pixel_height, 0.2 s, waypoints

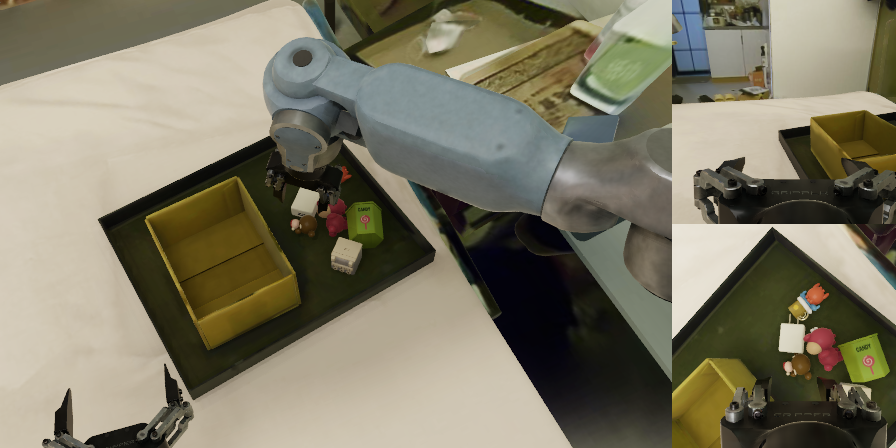R -48 783 539, -9 97 21, 96 14 -24, 50. L -243 735 273, -27 29 92, 96 1 28, 104. Camera 892, 0 84 54, 100 0 0

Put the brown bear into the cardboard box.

R305205102500497500501
